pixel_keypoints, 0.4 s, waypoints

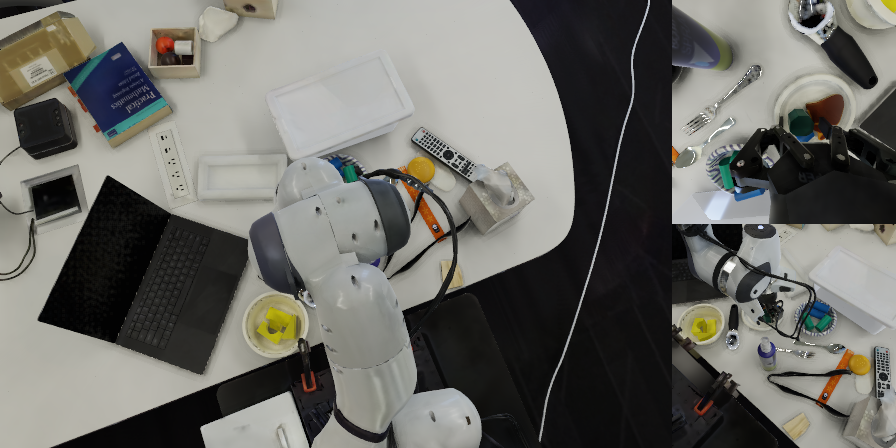R -82 31 1455, 1 28 96, -98 20 -5, 64. Camera 1443, -1 -27 -96

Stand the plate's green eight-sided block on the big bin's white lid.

R464497501482513501452521501
